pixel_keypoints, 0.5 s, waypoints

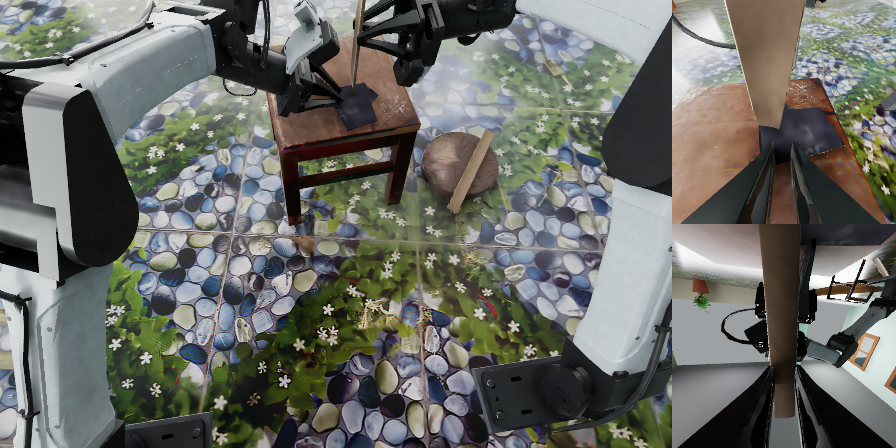R 40 -260 451, -98 18 1, 17 95 -27, 24. L -4 -212 544, 85 9 53, 15 91 -40, 20. Camera 677, 2 -40 -92

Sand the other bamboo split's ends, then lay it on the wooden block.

R619232511531252510534268519 L428284528498338530493310536
